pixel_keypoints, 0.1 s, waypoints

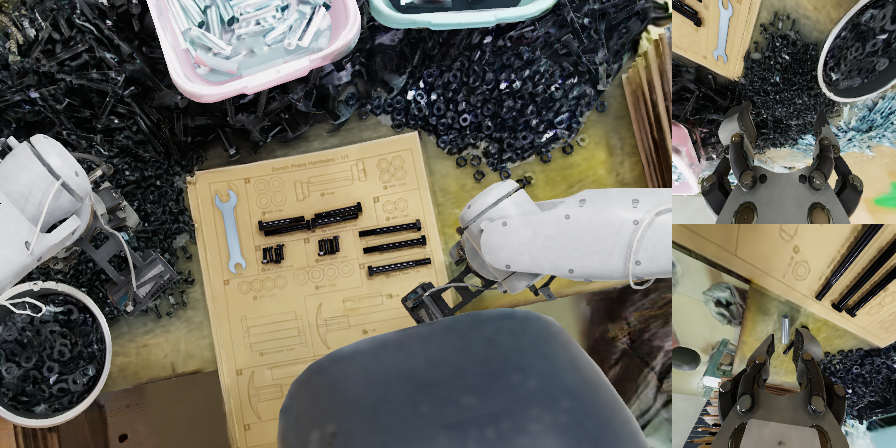R 184 49 1210, 1 16 99, -60 -79 13, 26. L -281 15 1088, 0 16 99, -74 67 -11, 79. Camera 1242, 0 -16 -99

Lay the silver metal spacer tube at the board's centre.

R658542522655583520631537520 L230493500225565499293475500
